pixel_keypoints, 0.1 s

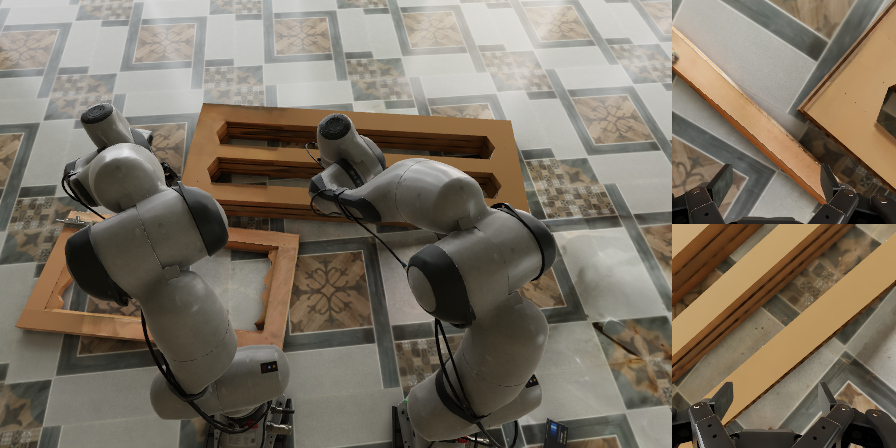R 18 -113 1183, 6 26 96, 71 66 -23, 89. L -518 -79 1167, -2 45 89, 79 -53 29, 89. Camera 1187, 2 -48 -88

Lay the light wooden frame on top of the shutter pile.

R499443520486450518516484516 L302446516338466513298493513
